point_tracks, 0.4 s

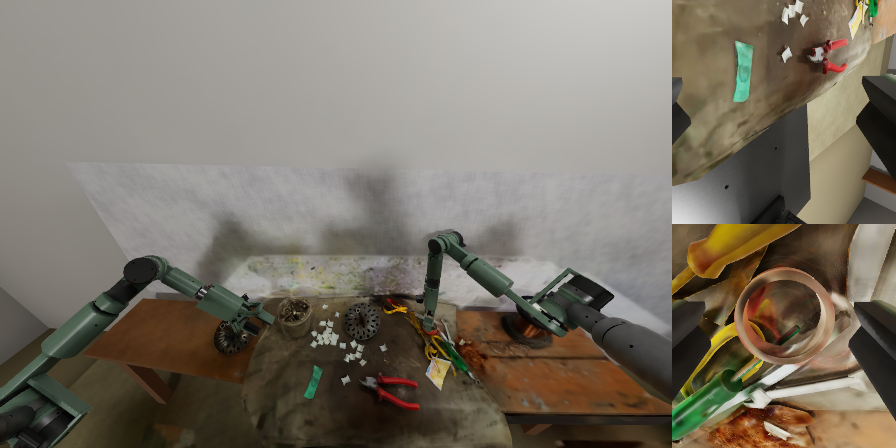R 361 378 830, 9 92 38, 45 -38 81, 63. L -210 306 636, 75 59 28, 65 -60 -47, 73. Base. Camera 805, 1 -85 -53
0: (431.4, 296.9, 0.784)
1: (427.8, 329.7, 0.796)
2: (430.0, 313.6, 0.864)
10: (229.3, 307.4, 0.602)
11: (273.4, 320.9, 0.614)
12: (257.9, 332.7, 0.658)
base: (0.000, 0.000, 0.000)

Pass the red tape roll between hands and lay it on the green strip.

0: (431.9, 301.6, 0.792)
1: (428.3, 334.2, 0.803)
2: (430.8, 317.7, 0.871)
10: (229.3, 307.4, 0.602)
11: (273.6, 320.7, 0.614)
12: (257.7, 332.8, 0.658)
